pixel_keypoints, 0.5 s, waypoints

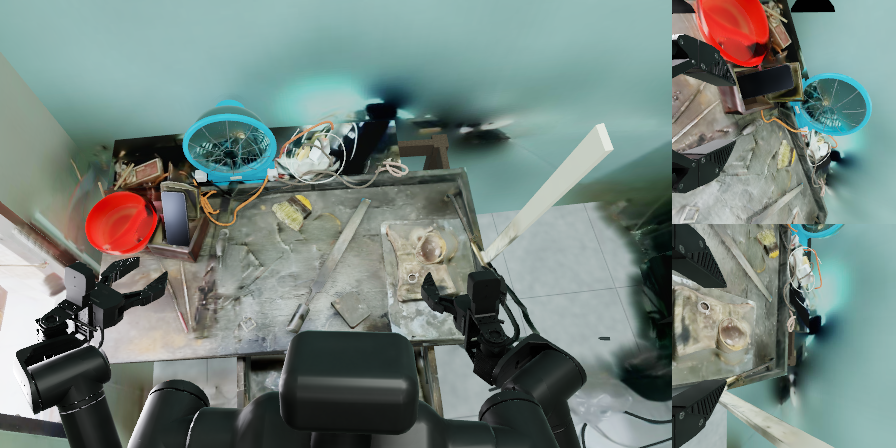R 250 98 1070, -10 -48 87, 99 -12 5, 108. L -407 100 1104, 37 -41 83, 89 40 -20, 71. Camera 1192, -1 -45 -89

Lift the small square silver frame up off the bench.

L356653560406645552385610556
